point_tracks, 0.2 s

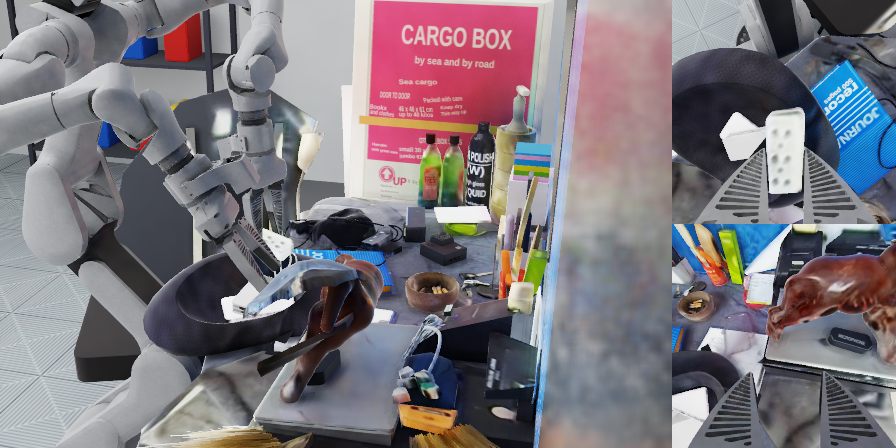R -116 88 1434, 57 77 27, -8 38 -92, 86. L -141 22 1718, 8 93 35, 62 -33 71, 46. Camera 836, 0 -92 -38
0: (226.0, 221.2, 1.401)
1: (273.2, 262.3, 1.482)
2: (263.6, 289.4, 1.385)
10: (260.7, 179.2, 1.676)
11: (278.3, 229.4, 1.742)
12: (256.3, 240.3, 1.695)

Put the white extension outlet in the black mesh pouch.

0: (226.0, 221.2, 1.401)
1: (273.3, 262.1, 1.483)
2: (263.7, 289.5, 1.385)
10: (252.6, 188.5, 1.647)
11: (269.8, 239.2, 1.712)
12: (248.9, 249.7, 1.670)
